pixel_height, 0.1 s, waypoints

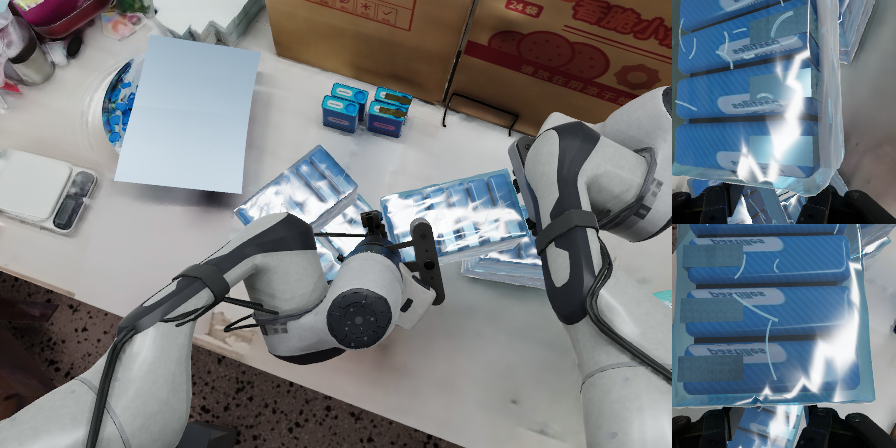R 307 929 298, -27 96 -1, -23 -5 97, 53. L 78 932 238, 16 88 45, 22 42 -88, 53. Camera 1237, 0 96 28, 100 0 0

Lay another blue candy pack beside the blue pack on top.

R482214309494494504499 L389247330503500489501
